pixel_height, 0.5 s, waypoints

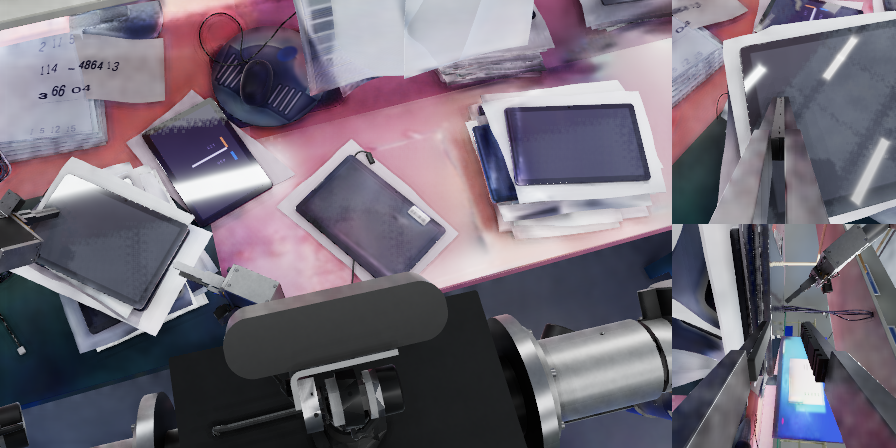R -244 1079 383, -91 6 41, -5 -100 2, 26. L -477 1080 485, 39 77 51, 80 0 -60, 0. Camera 1231, 0 92 40, 100 0 0

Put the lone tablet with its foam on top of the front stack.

R187272150499500499498 L050213154500500500500
